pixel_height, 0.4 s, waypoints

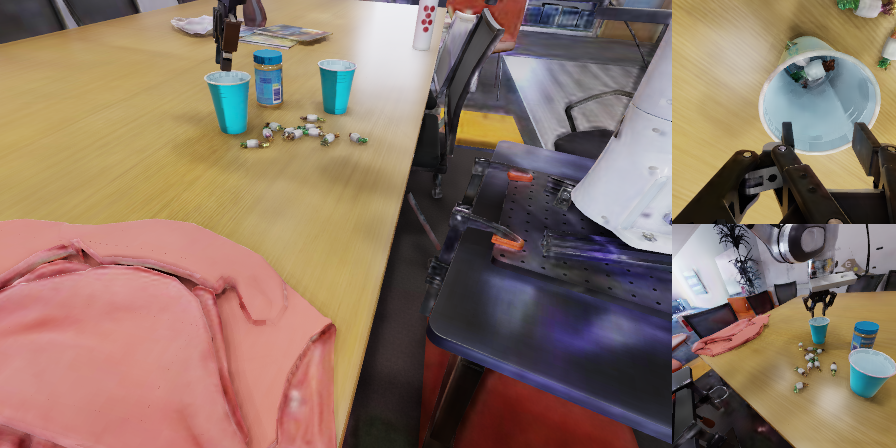R -222 228 846, -17 98 -6, 41 1 -91, 48. Camera 378, 3 60 80, 100 -5 0

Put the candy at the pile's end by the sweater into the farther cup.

R247068157499530502499
